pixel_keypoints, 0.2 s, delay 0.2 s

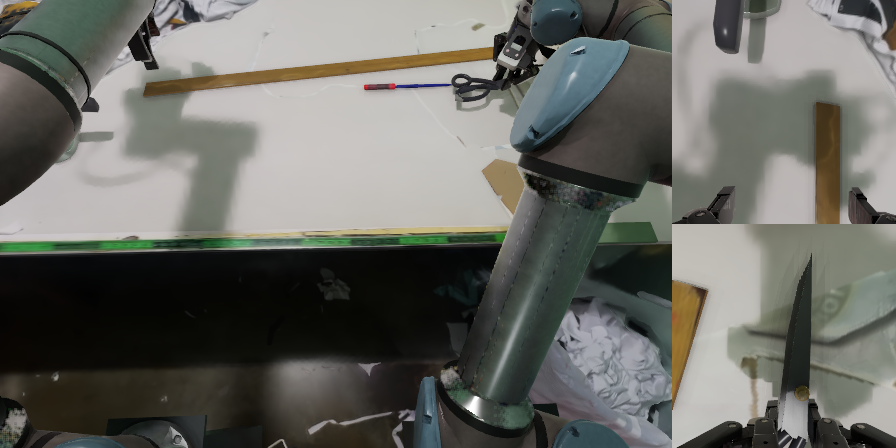R 394 -338 970, -1 42 91, 42 83 -38, 26. L -366 -348 829, -2 42 91, -14 -90 42, 88. Camera 778, 1 -42 -91

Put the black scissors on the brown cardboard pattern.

R690218487665277484670286493 L294162500
